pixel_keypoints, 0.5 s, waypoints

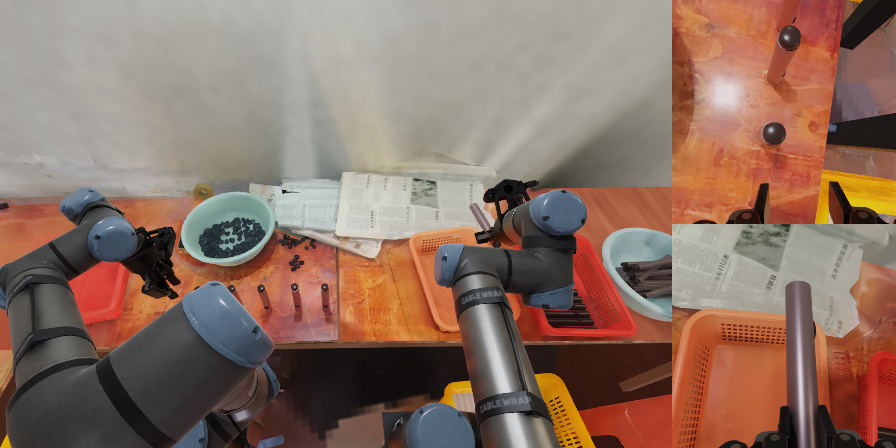R 394 29 845, 11 16 98, 96 -26 -6, 22. L -422 168 875, 28 69 67, 21 64 -74, 44. Camera 964, 0 -64 -77

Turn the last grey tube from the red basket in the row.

R675507501651519500660516501 L226580410286610402288589405
